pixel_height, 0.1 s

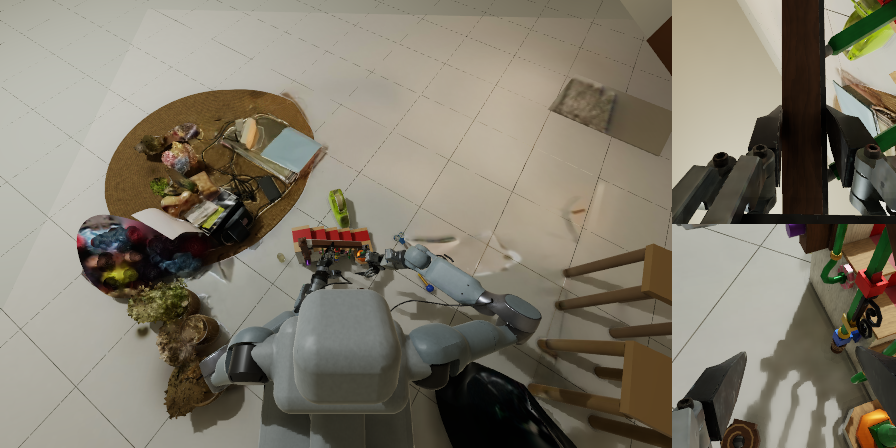R 114 1187 325, -72 69 8, 10 -1 99, 73. L -2 1134 402, 26 25 93, -50 86 -10, 27. Camera 1453, 2 91 41, 100 -2 0

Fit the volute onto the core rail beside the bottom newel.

R361276212498509500501 L331245319500500500473
